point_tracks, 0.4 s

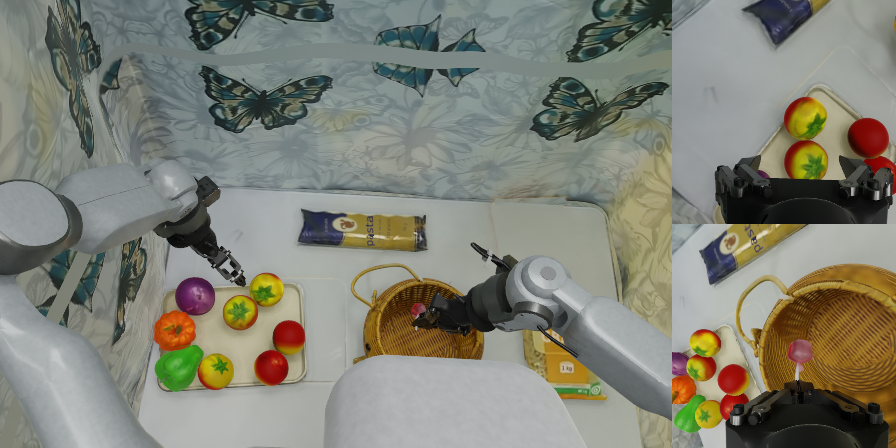R 149 188 1161, -52 29 80, 78 54 30, 3. L -208 93 1216, 23 49 84, 66 55 -50, 89. Camera 1287, 2 -44 -90
0: (458.1, 312.5, 1.064)
1: (410.5, 321.0, 1.157)
2: (419.4, 326.9, 1.164)
10: (205.3, 242.9, 1.115)
11: (246.7, 287.6, 1.188)
12: (214.8, 255.0, 1.243)

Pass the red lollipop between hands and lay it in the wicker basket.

0: (433.9, 328.0, 1.148)
1: (391.9, 336.0, 1.241)
2: (399.3, 340.9, 1.247)
10: (178.7, 258.2, 1.135)
11: (205.2, 303.5, 1.222)
12: (180.4, 261.0, 1.263)
